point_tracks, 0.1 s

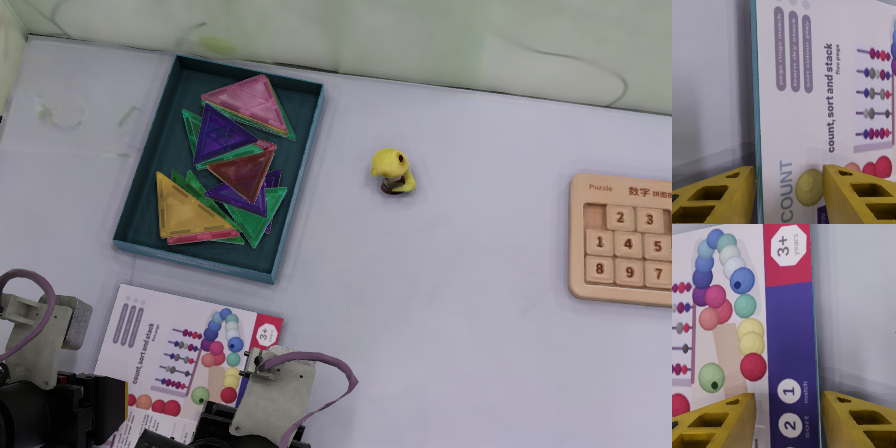R -84 184 782, -14 -19 97, 94 29 20, 33. L -222 156 787, 40 -5 91, 92 5 -40, 34. Camera 817, 0 -35 -94
0: (251.0, 485.5, 0.665)
1: (217.2, 415.2, 0.777)
2: (272.4, 429.5, 0.787)
10: (-0.4, 424.7, 0.677)
11: (121.9, 394.6, 0.776)
12: (75.2, 387.0, 0.798)

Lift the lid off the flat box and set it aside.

0: (242.8, 484.0, 0.664)
1: (204.0, 408.0, 0.771)
2: (259.1, 423.3, 0.785)
10: (0.2, 422.6, 0.683)
11: (123.0, 390.0, 0.780)
12: (77.6, 381.6, 0.803)
